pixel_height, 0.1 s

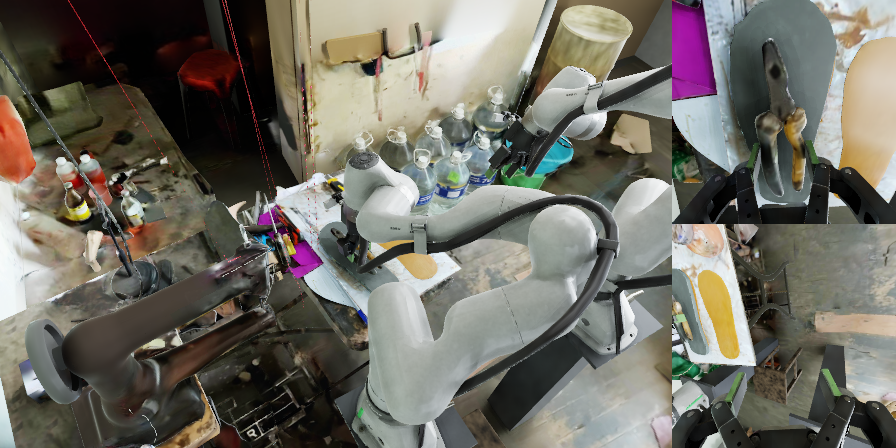R 462 993 962, -38 91 -14, 80 41 43, 90. L 69 1112 784, 0 100 -4, 78 2 63, 56. Camera 1173, 0 78 62, 100 -1 0

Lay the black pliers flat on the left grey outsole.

R497177180500500500501 L357252057504503500484
